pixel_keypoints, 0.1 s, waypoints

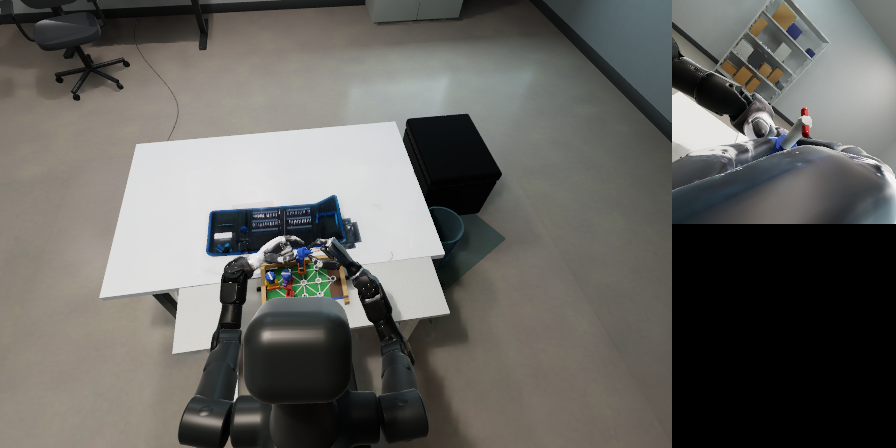R -87 87 1107, -99 4 -12, -3 -99 -14, 12, tips -33 90 167, -35 130 176, -33 94 115, -52 94 112, -70 99 108. L -124 89 1136, 87 9 -49, 37 -76 53, 51, tips 3 84 165, 5 154 179, 14 99 111, 32 102 111, 50 107 111. Camera 1237, 2 -57 -82

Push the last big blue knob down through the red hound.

R510538500473547499472536501t500500500 L438536495472528497462558492t500501500i500499500l500500500
